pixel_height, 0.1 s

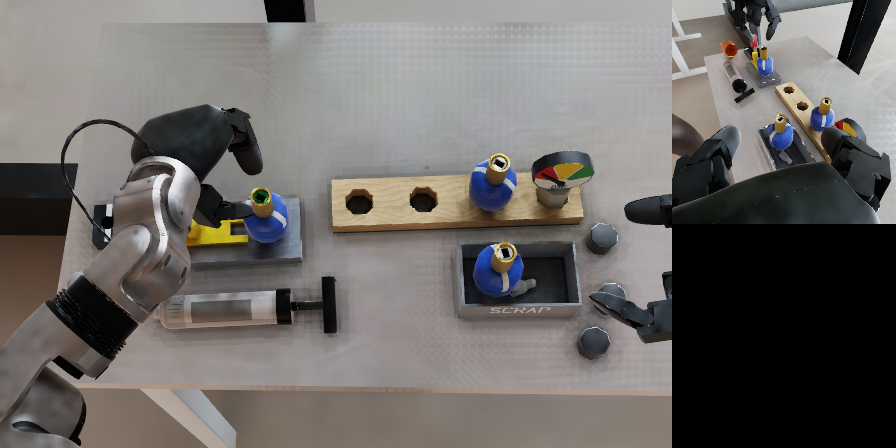R 219 680 258, -82 41 40, 44 0 90, 74, tips -16 38 130, -18 123 127, -47 42 59. L -110 737 351, 43 90 -8, 15 2 99, 33, tips 7 63 125, 9 104 132, 45 42 56. Camera 865, -3 92 39, 100 3 0

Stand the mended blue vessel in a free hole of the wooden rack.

R620252185500500500504t500500500i500499500m500500500 L254185131500508494508t500500500m500500500
